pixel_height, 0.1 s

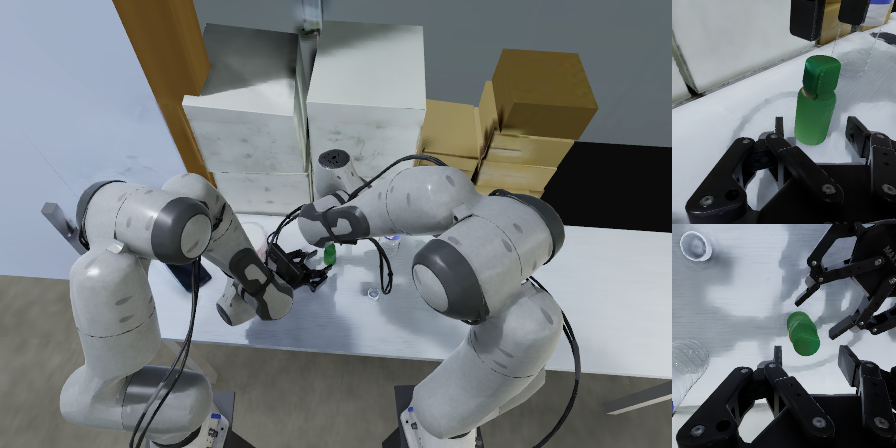R 4 1002 608, -1 100 0, -100 -1 8, 56. L -20 1089 591, 70 33 63, 67 0 -74, 62. Camera 1126, 2 83 55, 100 -2 0

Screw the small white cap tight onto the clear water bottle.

R337245123499498500499 L317264050500501499499
